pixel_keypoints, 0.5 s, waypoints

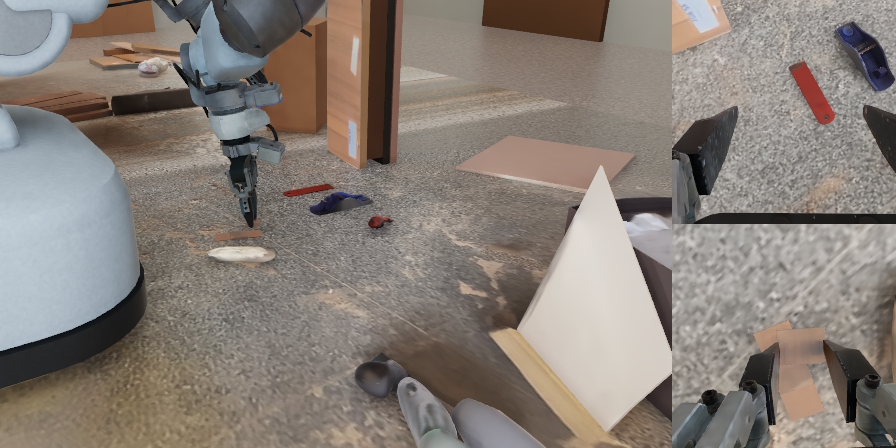R -154 -10 1183, 13 91 39, -6 40 -92, 30. L -145 -281 1373, 61 71 34, 5 40 -92, 80. Camera 507, 0 -92 -40

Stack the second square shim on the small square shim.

R389397503401482504403496509 L395235500431311498433296502
